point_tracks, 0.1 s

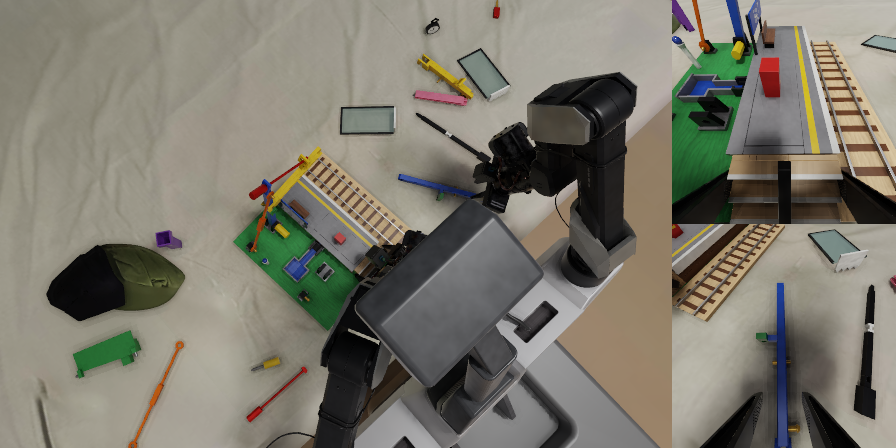R 312 -77 1041, -32 10 94, 28 -94 20, 33. L 79 85 1041, -37 -16 92, 68 -72 15, 80. Camera 1060, 0 -21 -98
0: (514.2, 178.9, 0.928)
1: (474.7, 200.5, 1.036)
2: (480.1, 178.1, 1.046)
10: (398.4, 276.6, 0.931)
11: (386.8, 246.0, 1.049)
12: (356.6, 279.2, 1.034)

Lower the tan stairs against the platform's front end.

0: (514.2, 179.0, 0.928)
1: (474.7, 200.6, 1.036)
2: (480.1, 178.2, 1.046)
10: (398.4, 276.6, 0.932)
11: (380.6, 252.9, 1.046)
12: (362.9, 272.2, 1.037)
